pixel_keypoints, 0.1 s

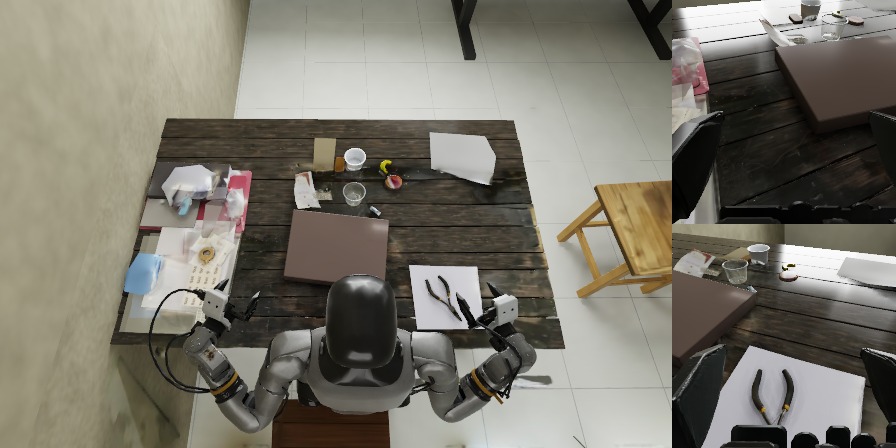R 331 161 962, -33 -68 65, 94 -28 19, 80. L -229 157 976, 38 -65 66, 92 33 -21, 82. Camera 1091, 1 -46 -89

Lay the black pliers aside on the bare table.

R665659507617613522650595519
